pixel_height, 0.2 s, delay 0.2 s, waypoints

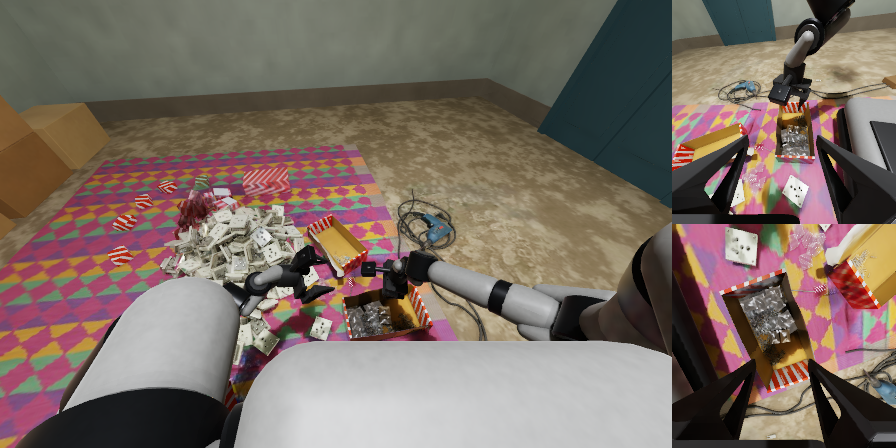R 162 698 387, -17 98 10, 16 -7 98, 63. L -28 562 351, 88 40 26, 24 10 -97, 82. Base. Camera 930, 0 72 70, 100 1 0

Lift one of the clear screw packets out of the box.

R384290228494489497501 L330278369502513498499 B500500500
